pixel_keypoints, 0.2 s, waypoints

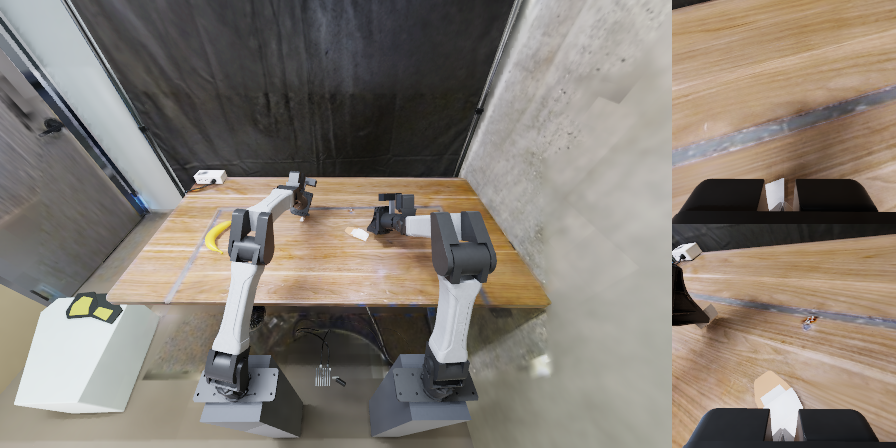R 132 23 895, -56 -9 82, 83 -10 56, 0. L -139 -34 984, 14 9 99, 96 23 -15, 0. Camera 700, 0 -71 -70

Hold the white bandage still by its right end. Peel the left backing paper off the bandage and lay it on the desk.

R556513500531508500535507500 L459486505469493504466493503
